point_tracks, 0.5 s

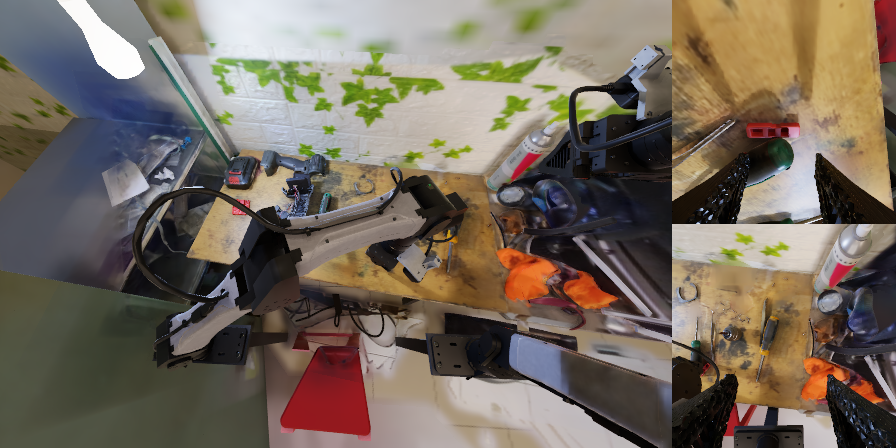R 361 -87 328, 5 2 100, 100 5 -5, 71. L 116 75 546, -9 40 91, -63 68 -37, 52. Camera 561, -3 -45 -89
0: (701.5, 131.8, 0.208)
1: (540.6, 165.7, 0.330)
2: (603.4, 168.1, 0.326)
10: (398.3, 237.1, 0.437)
11: (373.3, 264.1, 0.533)
12: (389.1, 243.4, 0.559)

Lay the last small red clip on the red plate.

0: (701.4, 131.8, 0.208)
1: (541.0, 165.7, 0.330)
2: (603.0, 168.1, 0.326)
10: (398.7, 238.7, 0.446)
11: (375.6, 264.5, 0.544)
12: (390.8, 243.8, 0.569)
